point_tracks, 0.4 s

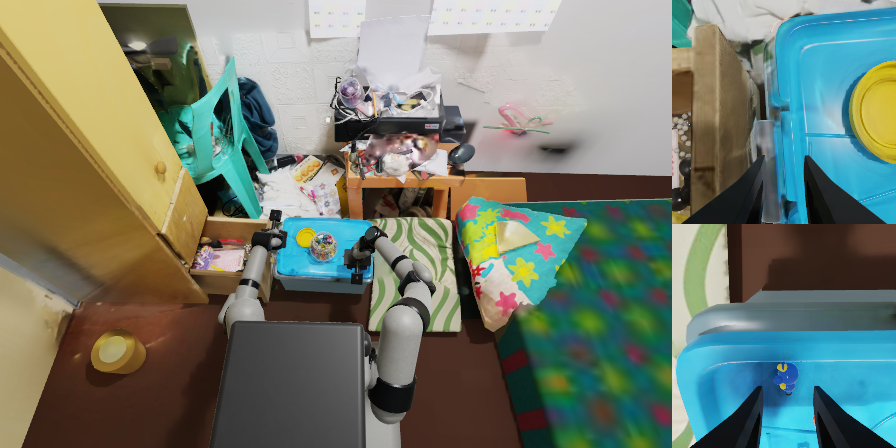R 81 173 1435, 0 54 84, -100 -5 3, 31. L -232 53 1459, 7 -2 100, 99 12 -6, 24. Camera 1327, 0 -54 -84
0: (358.0, 253.4, 1.334)
1: (362.8, 267.9, 1.435)
2: (349.8, 267.2, 1.436)
10: (271.2, 239.0, 1.340)
11: (283.8, 237.7, 1.458)
12: (273.2, 236.4, 1.461)

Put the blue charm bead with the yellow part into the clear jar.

0: (357.8, 254.7, 1.342)
1: (359.3, 269.0, 1.442)
2: (353.1, 268.6, 1.443)
10: (271.5, 238.7, 1.338)
11: (284.5, 237.0, 1.456)
12: (273.8, 235.7, 1.460)
